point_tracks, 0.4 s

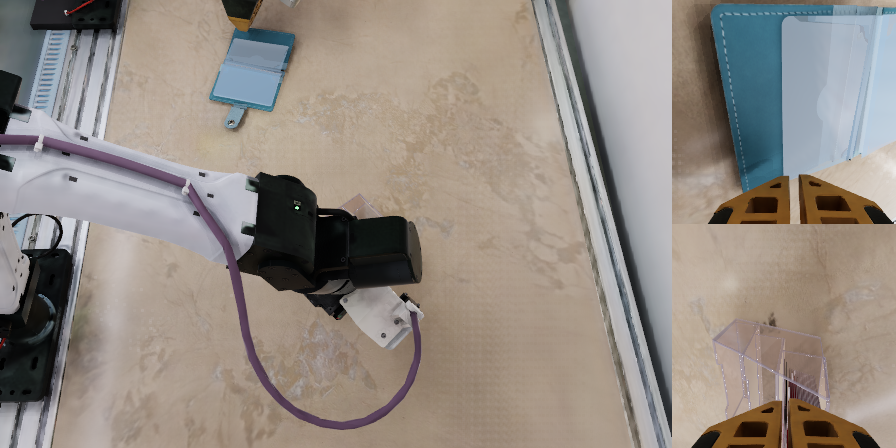R 34 57 717, 33 12 94, -66 73 14, 0. L -151 -327 958, -10 77 63, -20 61 -77, 0. Camera 753, 1 -44 -90
0: (330.7, 265.8, 0.604)
1: (369.2, 264.6, 0.715)
2: (358.0, 276.8, 0.718)
10: (243.5, -55.8, 0.882)
11: (241.5, 25.1, 0.950)
12: (245.4, 20.9, 0.966)

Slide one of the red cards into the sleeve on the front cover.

0: (336.4, 259.0, 0.605)
1: (373.2, 260.3, 0.717)
2: (362.1, 272.1, 0.719)
